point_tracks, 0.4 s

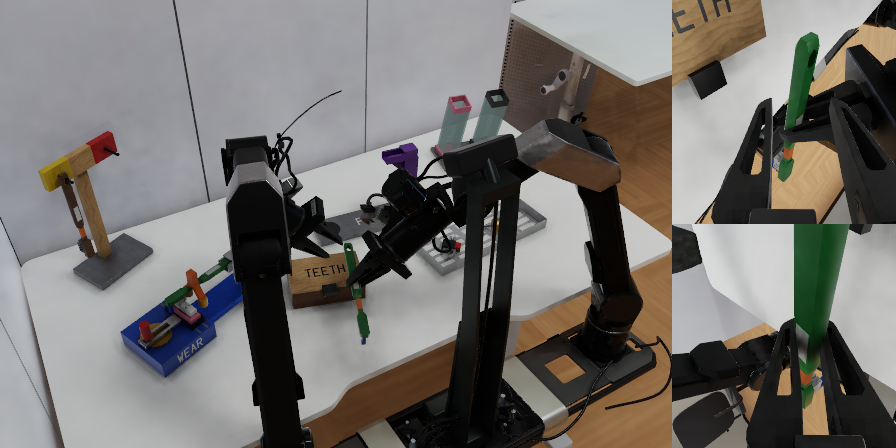R 33 99 1152, -73 65 20, 58 45 68, 15. L -11 38 1164, 72 47 51, 69 -58 -44, 35. Camera 922, -1 -76 -65
0: (408.6, 236.8, 1.127)
1: (349.7, 278.2, 1.140)
2: (361.1, 286.1, 1.163)
10: (276.7, 212.9, 1.102)
11: (340.9, 237.0, 1.152)
12: (318.9, 255.1, 1.176)

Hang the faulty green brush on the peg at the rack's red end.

0: (408.5, 236.7, 1.127)
1: (352.2, 280.0, 1.144)
2: (358.8, 284.5, 1.158)
10: (282.0, 214.4, 1.100)
11: (346.0, 242.0, 1.145)
12: (322.8, 258.4, 1.173)
